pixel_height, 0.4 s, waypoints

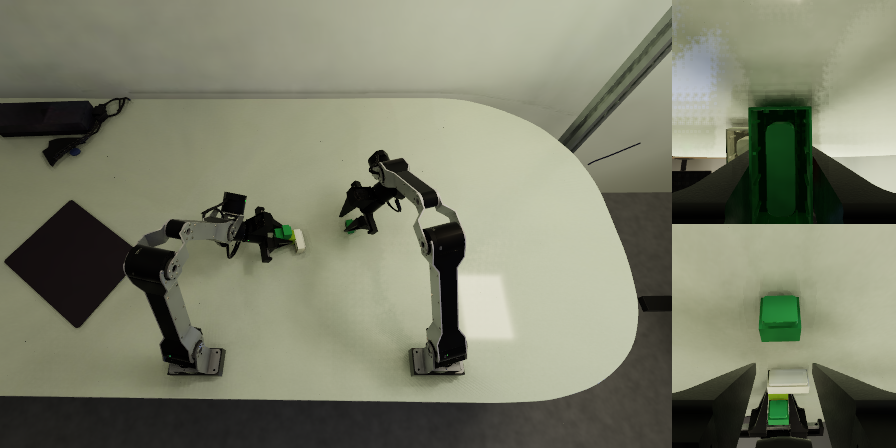R 41 885 477, -62 77 -18, 26 -2 -97, 48. L -124 915 442, 77 61 18, -22 0 97, 31. Camera 943, 1 88 47, 100 -2 0

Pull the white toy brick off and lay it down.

R315230061499501512535 L288236036500499500486
